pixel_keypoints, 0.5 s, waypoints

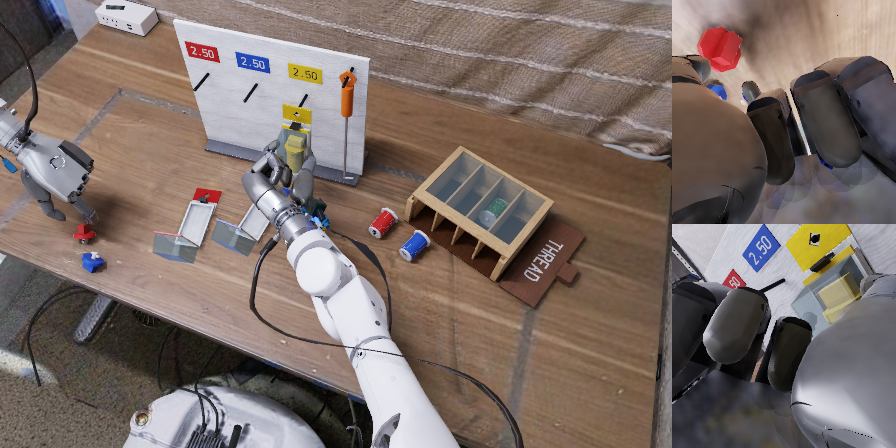R -80 -141 968, 31 -83 46, 95 27 -15, 47, tips -17 -139 238, -16 -194 238, 4 -138 136, 28 -137 128, 37 -151 114. L -496 -13 1004, -14 54 83, 99 9 11, 31, tips -55 148 221, -53 186 222, -24 140 125, -1 144 121, 16 150 113. Camera 901, 0 -55 -84

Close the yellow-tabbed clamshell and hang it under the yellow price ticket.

R438455520447371515474382517t500501500i500501500m500500500 L222432500252492499228488500t500500500i500499500l500500500
